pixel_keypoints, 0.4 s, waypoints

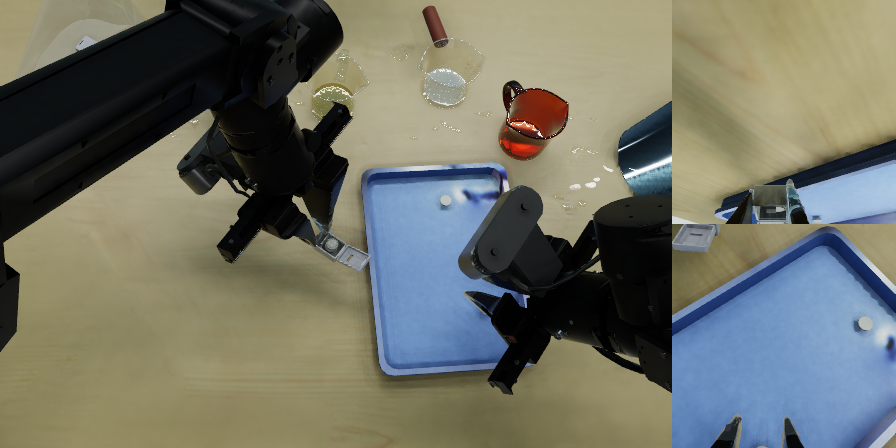R 131 57 706, -59 -8 81, 58 -74 34, 20. L -18 8 718, 29 59 75, 57 -73 36, 17. Camera 711, 4 -40 -92

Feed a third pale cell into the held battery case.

R771642506644638503668581506 L434380500487499497473526504
